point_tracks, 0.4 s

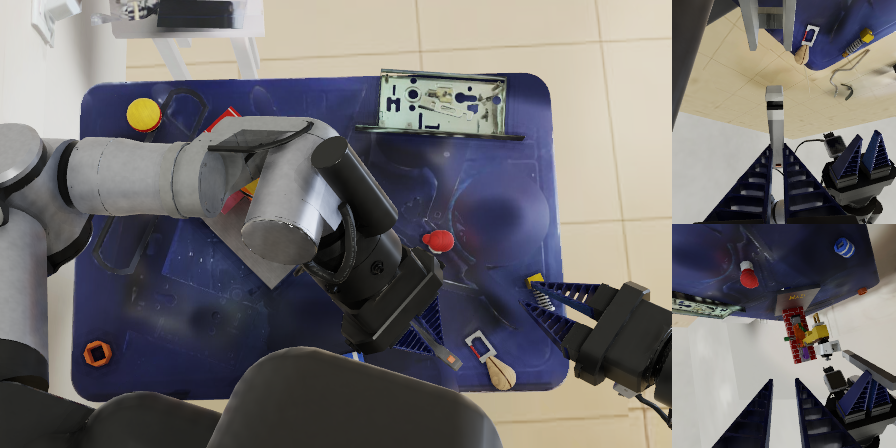R 221 81 937, -73 -34 60, -61 72 -34, 24. L 104 130 906, 47 56 68, 66 -73 15, 12. Camera 1166, 0 -18 -98
0: (633.2, 341.2, 0.866)
1: (542.9, 282.0, 0.945)
2: (522.3, 311.2, 0.930)
10: (384.1, 287.4, 0.824)
11: (441.6, 333.0, 0.908)
12: (422.7, 355.0, 0.903)

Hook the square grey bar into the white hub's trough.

0: (633.3, 341.0, 0.866)
1: (543.0, 281.8, 0.945)
2: (522.3, 311.3, 0.930)
10: (373.9, 280.5, 0.830)
11: (427.4, 331.8, 0.912)
12: (415.0, 345.2, 0.910)
